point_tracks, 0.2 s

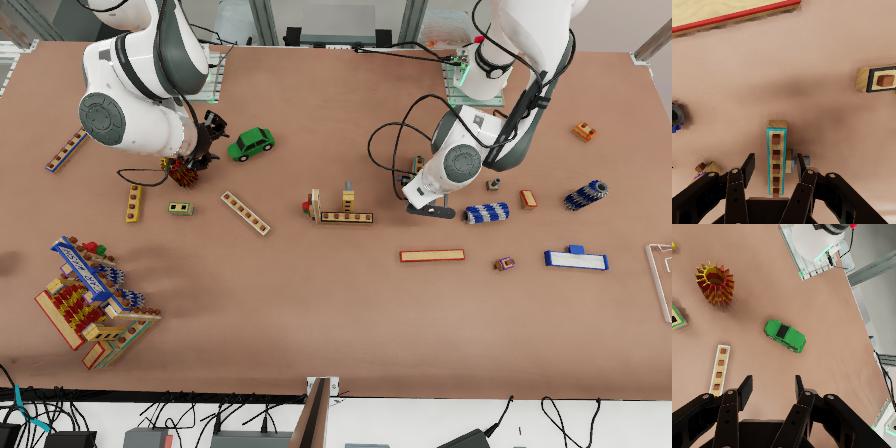R -291 -196 790, 11 -14 98, 48 -86 -18, 57. L 250 -104 940, 3 4 100, -99 -15 4, 58. Camera 935, 0 -32 -95
0: (193.5, 139.9, 0.672)
1: (213.7, 159.5, 0.797)
2: (226.5, 131.7, 0.784)
10: (430.3, 182.1, 0.821)
11: (406.6, 187.1, 0.942)
12: (432.7, 191.0, 0.939)

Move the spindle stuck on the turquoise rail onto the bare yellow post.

0: (193.4, 139.9, 0.672)
1: (213.6, 159.5, 0.797)
2: (226.4, 131.6, 0.784)
10: (429.3, 186.3, 0.824)
11: (406.2, 191.7, 0.946)
12: (432.4, 195.8, 0.942)
